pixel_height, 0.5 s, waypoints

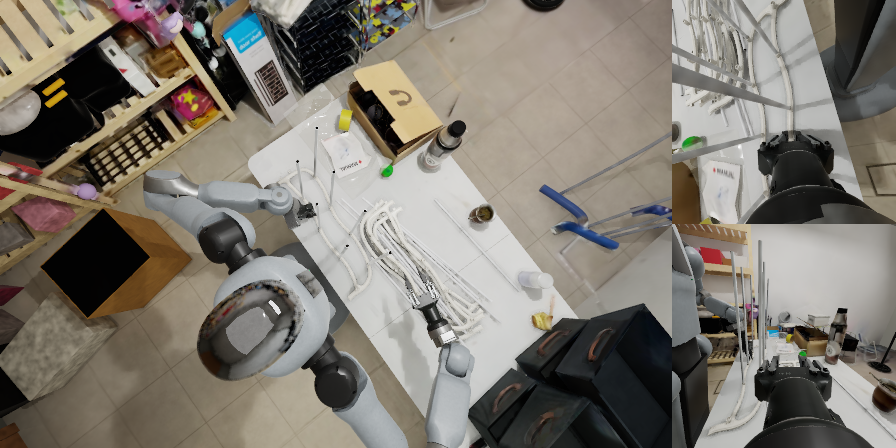R 250 1138 -18, -37 25 89, 92 -4 39, 43. L -91 1385 211, 37 93 -3, -86 33 -38, 14. Camera 1401, 0 99 13, 100 0 0

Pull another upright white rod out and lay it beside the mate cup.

R390279266516500515501 L313216011499499502486
